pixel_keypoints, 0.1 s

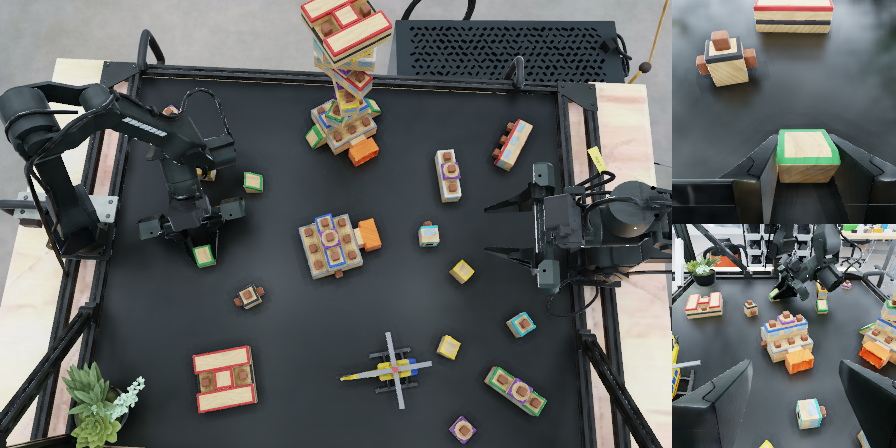R 236 9 790, -94 4 34, 7 -96 28, 57. L -243 57 964, 20 94 27, -97 23 -7, 31. Camera 959, 0 -28 -96

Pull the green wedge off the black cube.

R742505500656548499655471501 L352454503365549504375544502
